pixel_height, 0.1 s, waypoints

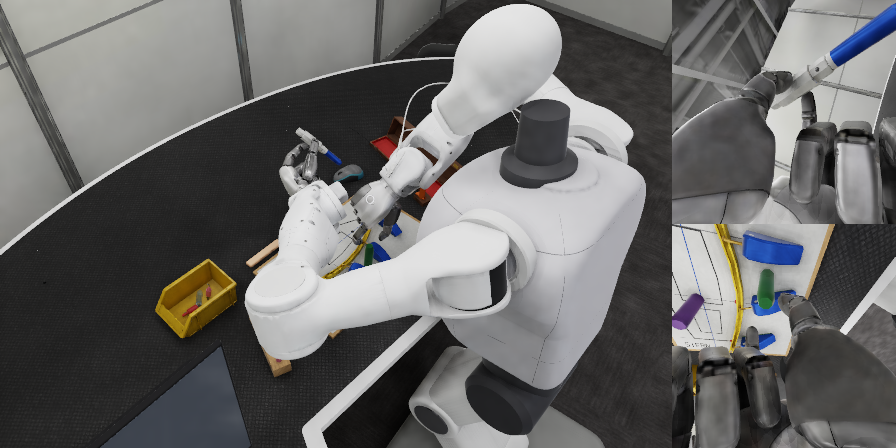R 87 990 889, -5 99 17, 97 1 25, 43, tips -56 -70 198, -52 -122 198, -28 -79 95, -8 -80 88, 11 -87 81. L -57 775 995, 38 -28 88, -56 68 46, 17, tips -46 86 188, -47 114 190, -26 85 90, -5 87 85, 13 92 75. Camera 1111, 0 73 69, 100 0 0

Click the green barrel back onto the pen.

R370243100500500500503t501499500i500500500 L312143334500500501483t500500500
